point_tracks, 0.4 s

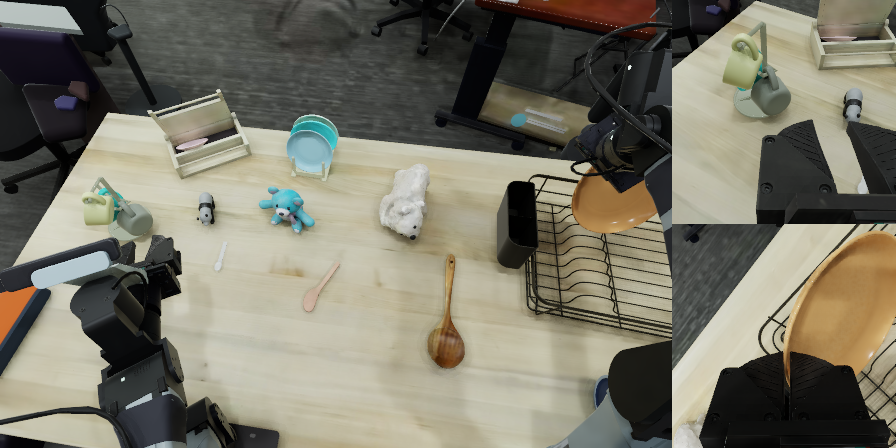R 444 -108 647, 41 -5 91, 54 82 -20, 4. L -323 30 648, -32 -64 70, 94 -29 17, 29. Camera 758, 0 -51 -86
0: (621.3, 150.7, 0.538)
1: (598.2, 153.6, 0.650)
2: (607.8, 164.7, 0.645)
10: (139.4, 297.6, 0.564)
11: (156.5, 237.6, 0.652)
12: (126.2, 246.4, 0.644)

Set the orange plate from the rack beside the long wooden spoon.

0: (559.0, 199.2, 0.518)
1: (553.3, 200.2, 0.626)
2: (567.8, 201.2, 0.616)
10: (139.4, 297.6, 0.564)
11: (156.7, 237.6, 0.652)
12: (126.1, 246.4, 0.644)
